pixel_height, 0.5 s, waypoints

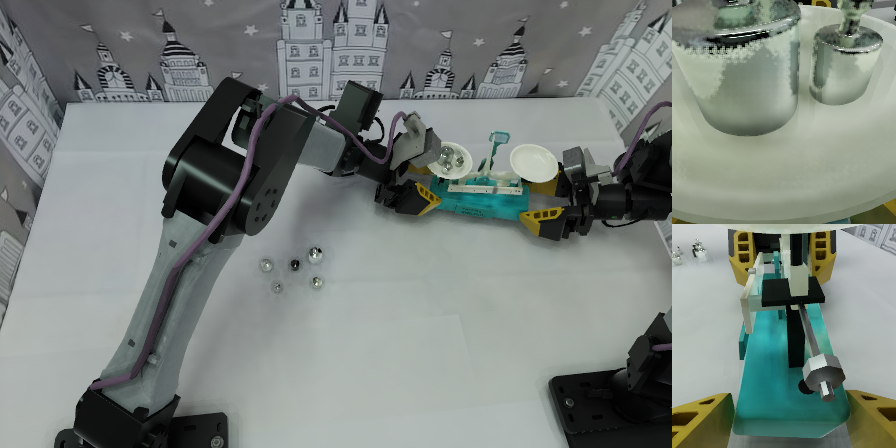R 342 613 424, -94 30 18, 19 0 98, 56. L 195 615 450, 94 30 -17, -18 -1 -98, 57. Camera 653, 5 85 52, 100 -6 0

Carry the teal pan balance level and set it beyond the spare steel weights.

R528199045501500500486 L435182046503499501487
